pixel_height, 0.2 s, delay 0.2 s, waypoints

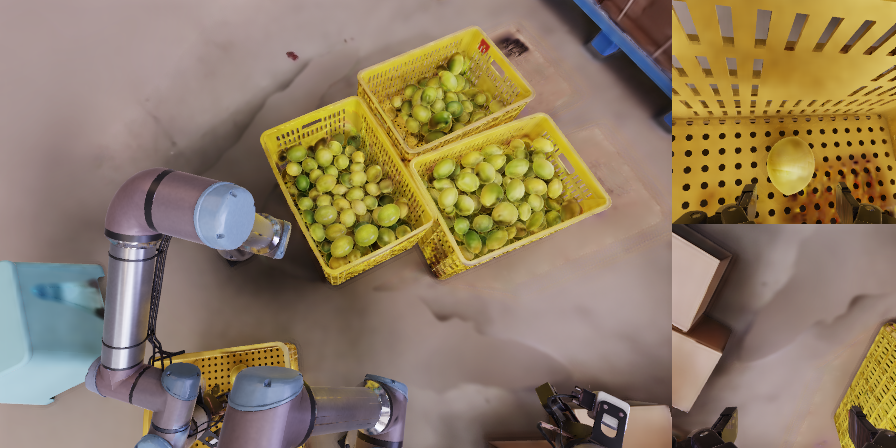R 438 729 -125, 39 87 29, -57 -2 82, 88. L -299 1050 -129, 17 95 26, 98 -19 6, 66. Camera 1158, 0 95 32, 100 0 0

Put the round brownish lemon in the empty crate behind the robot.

R566410429500500500501 L211393235500500501499
